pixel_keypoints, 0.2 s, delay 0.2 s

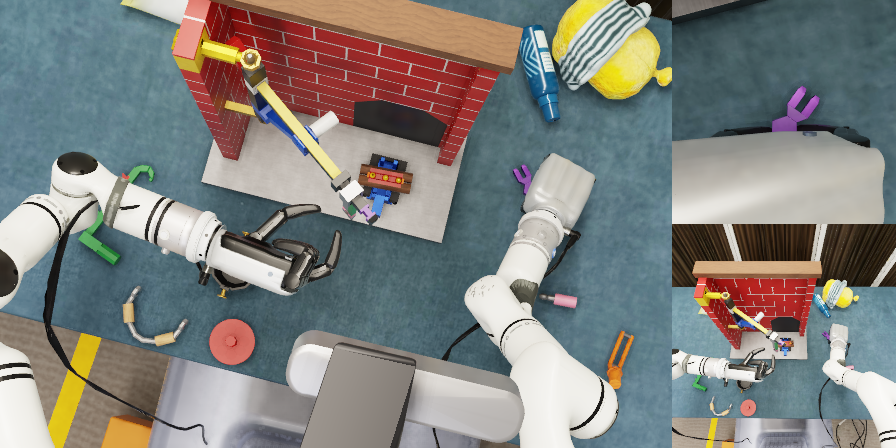R 303 -51 1386, -24 6 97, 47 -86 17, 21, tips -13 79 127, -11 123 133, -17 90 80, -35 89 75, -54 94 72. L -11 -2 1080, 75 -55 36, 63 76 -14, 30, tips 20 69 130, 23 122 135, 24 86 78, 40 87 71, 58 93 65. Camera 1360, 0 -18 -98

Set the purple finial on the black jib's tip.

R734437498693457500699441497i500501500m500500500l500500500 L413583500506524500476471500t500500500i500500500r500500500
